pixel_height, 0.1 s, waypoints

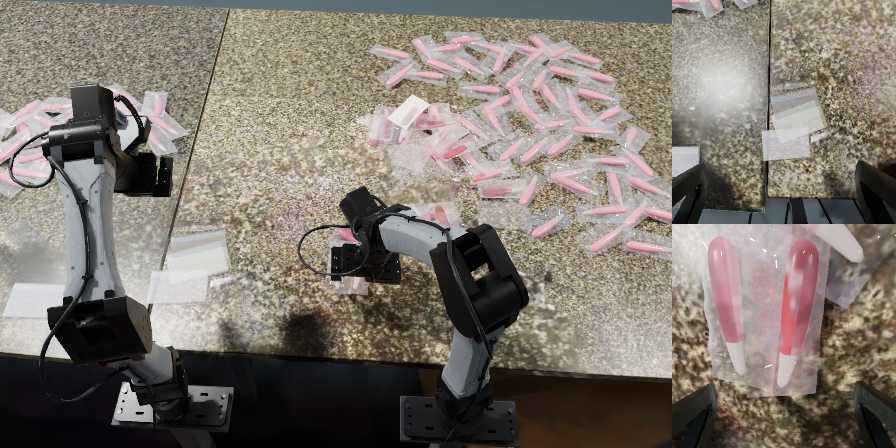R 47 1059 624, -18 97 15, 98 18 3, 90. L -335 798 653, 1 89 46, 100 0 -3, 98. Camera 1102, 0 81 58, 100 0 0

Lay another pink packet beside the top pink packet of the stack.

R357287018495499500501 L139184305500500500500
